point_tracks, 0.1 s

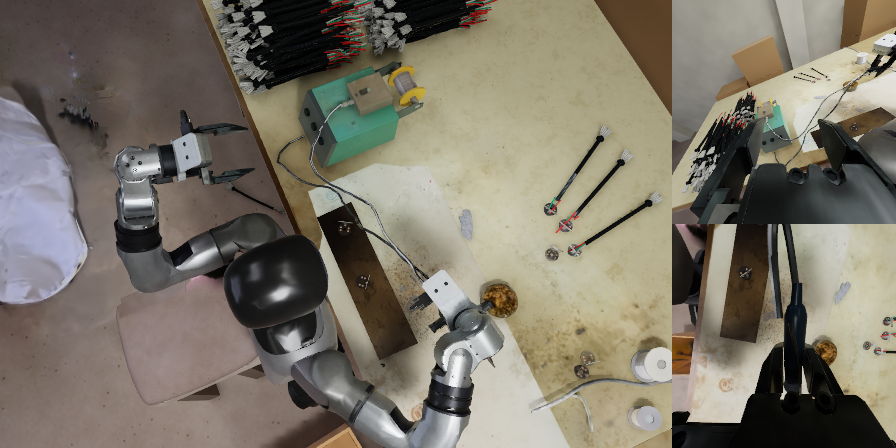R 201 145 998, -8 -10 99, 80 -60 0, 18. L -147 -119 896, 92 -18 36, 18 98 3, 59. Camera 1153, 0 -29 -96
0: (470.1, 324.3, 0.879)
1: (439.9, 311.9, 0.998)
2: (457.0, 298.9, 0.998)
10: (167.7, 160.0, 0.853)
11: (248.8, 174.0, 0.898)
12: (239.8, 125.5, 0.895)

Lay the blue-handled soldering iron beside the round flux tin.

0: (483.8, 333.5, 0.896)
1: (466.8, 328.5, 1.015)
2: (476.1, 322.6, 1.015)
10: (167.7, 160.0, 0.853)
11: (249.0, 174.3, 0.897)
12: (239.9, 125.2, 0.895)
